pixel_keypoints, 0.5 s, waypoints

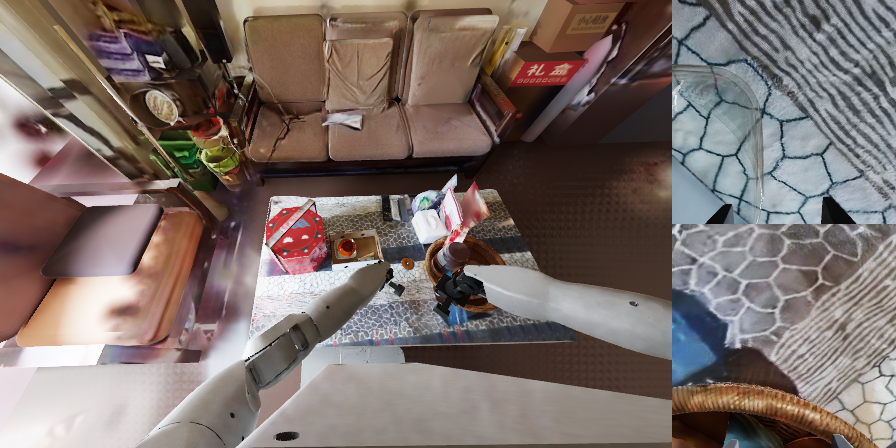R 401 267 791, 3 52 85, -76 -55 36, 32. L 193 249 945, 14 38 92, -60 77 -23, 32. Base. Camera 1035, -2 -52 -86

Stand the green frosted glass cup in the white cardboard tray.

R621594500614614497599597503 L545577517540591514547574516
